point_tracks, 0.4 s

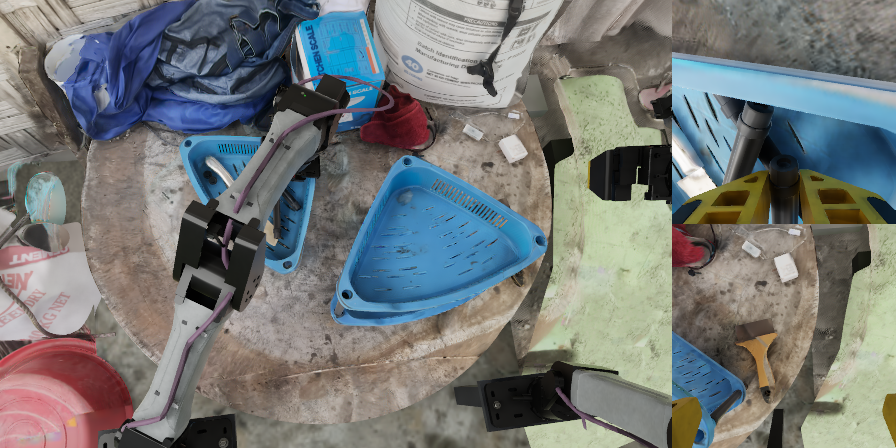R 389 -68 613, -9 -15 98, 99 -6 9, 94. L -109 -96 874, -40 20 90, 92 3 40, 15. Camera 832, 7 -33 -94
0: (718.2, 175.8, 0.495)
1: (594.0, 173.7, 0.608)
2: (677.0, 169.5, 0.618)
10: (298.2, 150.3, 0.766)
11: (286.1, 172.8, 0.880)
12: (268.0, 171.4, 0.867)

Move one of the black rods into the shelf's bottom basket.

10: (296.4, 149.0, 0.755)
11: (282.9, 172.5, 0.868)
12: (268.0, 171.2, 0.857)
